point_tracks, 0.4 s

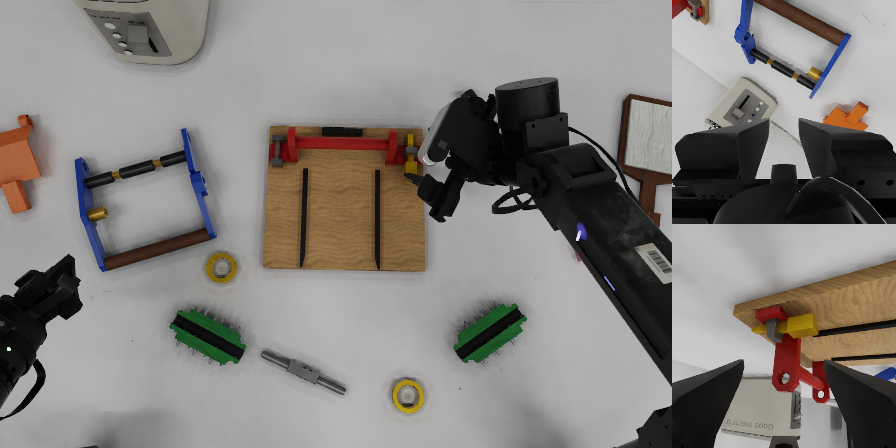R 120 -95 729, -55 -17 82, -47 87 -14, 69. L -305 51 591, 5 -59 81, -79 48 39, 27. Camera 759, 0 -24 -97
0: (494.3, 160.9, 0.631)
1: (438.9, 126.3, 0.735)
2: (409.3, 182.6, 0.723)
10: (-1.0, 356.5, 0.494)
11: (47.0, 279.8, 0.600)
12: (71.8, 261.0, 0.582)

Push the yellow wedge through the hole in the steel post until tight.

0: (495.3, 137.6, 0.632)
1: (427.3, 125.0, 0.739)
2: (418.2, 187.1, 0.720)
10: (-0.9, 356.5, 0.494)
11: (46.6, 280.1, 0.600)
12: (72.0, 260.8, 0.582)
